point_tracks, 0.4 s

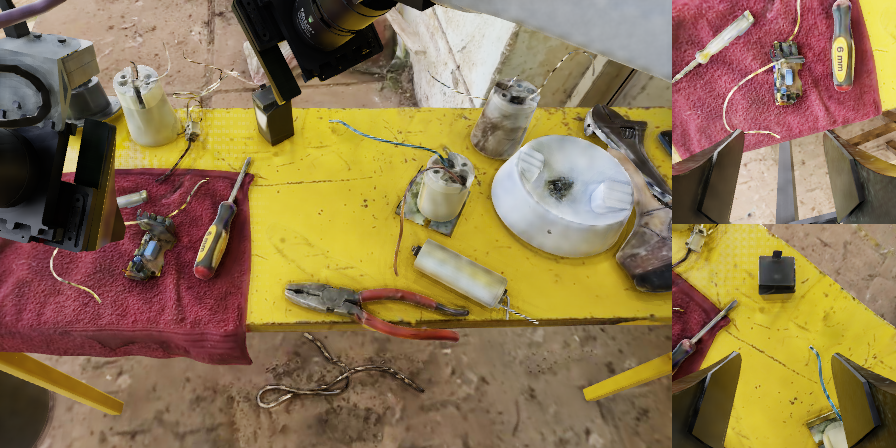R -35 -170 500, -41 -8 91, 80 -52 31, 74. L -237 -6 403, 12 -1 99, 97 23 -12, 66. Camera 479, 3 -54 -84
0: (351.8, 46.7, 0.391)
1: (272.0, 94.7, 0.485)
2: (338.2, 61.3, 0.515)
10: (-47.3, 216.5, 0.284)
11: (123.8, 227.8, 0.398)
12: (41.1, 207.1, 0.408)

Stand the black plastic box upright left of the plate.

0: (315.4, 40.5, 0.412)
1: (241.2, 76.3, 0.504)
2: (310.0, 50.5, 0.534)
10: (-47.2, 216.6, 0.284)
11: (123.6, 227.9, 0.398)
12: (41.3, 207.3, 0.408)
